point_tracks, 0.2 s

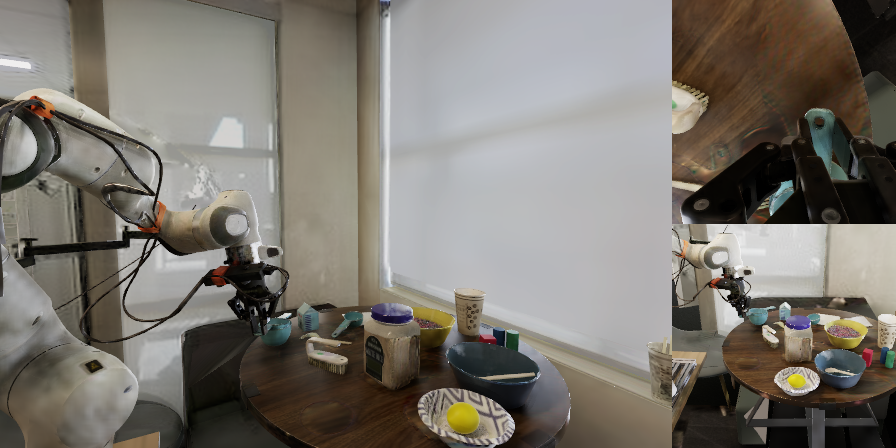R -190 262 812, 17 98 5, -96 16 22, 22. Camera 390, 0 -100 -6
0: (250.6, 282.5, 0.805)
1: (267.4, 328.7, 0.807)
2: (251.8, 330.2, 0.817)

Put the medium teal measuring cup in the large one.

0: (251.4, 284.1, 0.807)
1: (264.1, 330.6, 0.811)
2: (256.7, 331.3, 0.815)
